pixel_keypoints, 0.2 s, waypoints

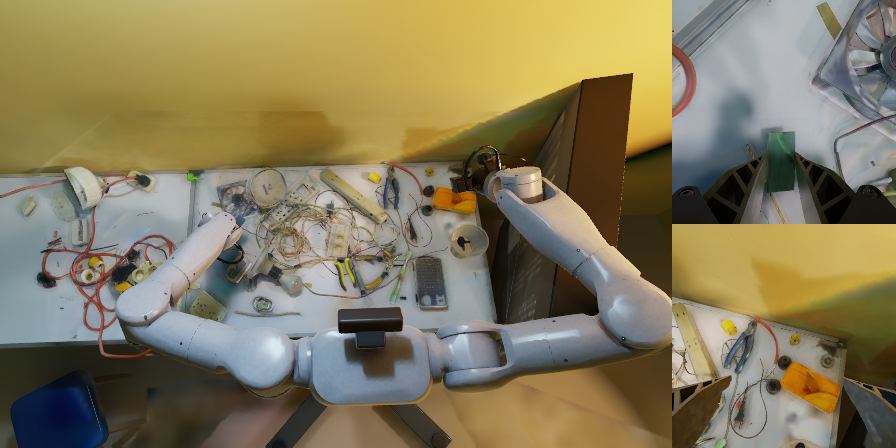R 350 -130 1105, -16 -26 95, 96 -27 8, 82. L -345 46 1349, -17 13 98, 67 -71 21, 20. Camera 1341, -2 -31 -95

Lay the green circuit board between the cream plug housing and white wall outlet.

L391517498396519497392527500
